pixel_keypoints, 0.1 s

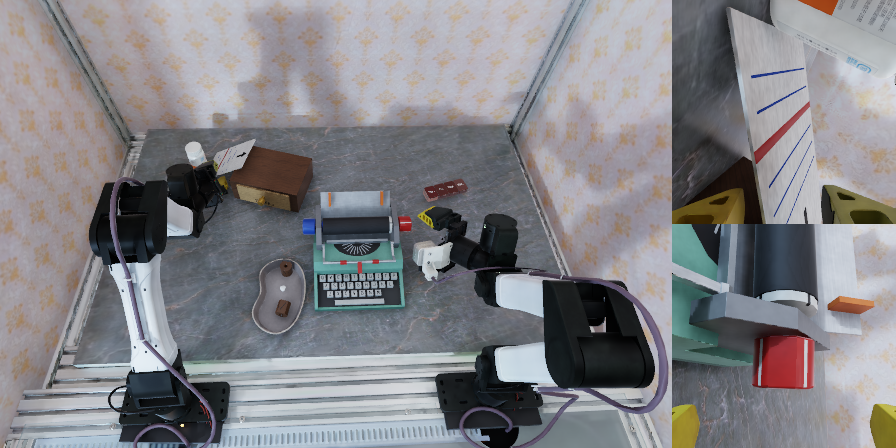R 190 18 896, -67 -36 65, -1 -87 -50, 74. L -312 -134 1066, 15 -57 81, -33 -80 -50, 29. Camera 866, 1 -56 -83

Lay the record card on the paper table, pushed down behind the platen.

R633545500583540502587482498 L365457508380412509388432505
